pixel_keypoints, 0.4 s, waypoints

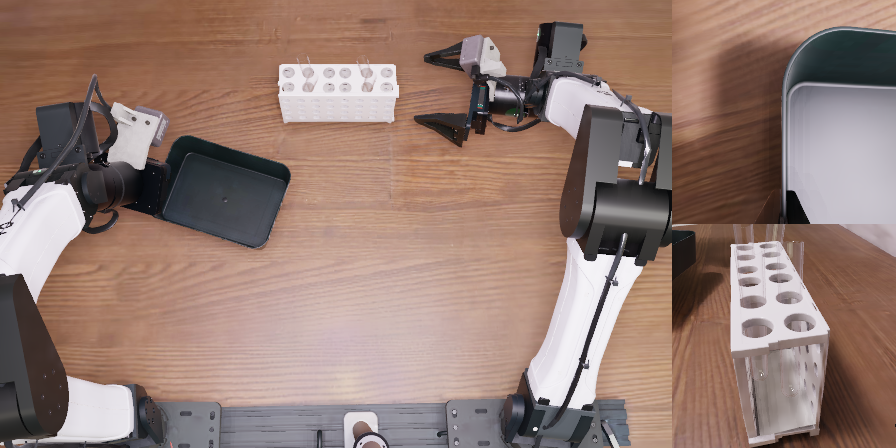R 132 -196 901, -97 -13 21, 19 -94 27, 96. L -246 -66 891, 31 -16 94, 93 24 -27, 1. Camera 906, -1 -26 -97

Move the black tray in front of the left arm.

R675309500 L205419508257396512246399508
